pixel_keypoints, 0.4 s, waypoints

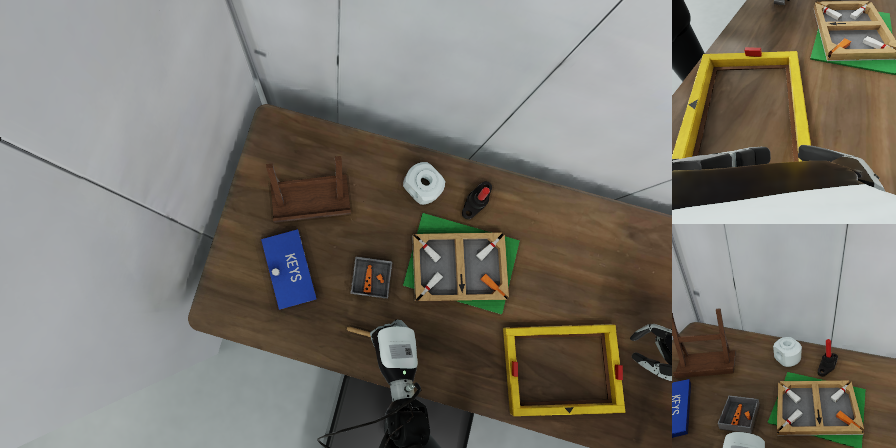R 649 266 1079, -75 8 65, 2 -99 14, 25, tips -54 130 170, -51 173 167, -38 120 98, -57 127 97, -78 130 93. L 124 273 1180, -2 13 99, 24 -96 14, 29, tips 62 127 171, 57 177 164, 42 123 105, 60 125 99, 80 126 100. Camera 1218, 0 -15 -99

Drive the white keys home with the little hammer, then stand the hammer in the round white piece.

R860691500798701500796665501t500501500i500500500 L558680503552661502549682504t498505499i499494499m500500500
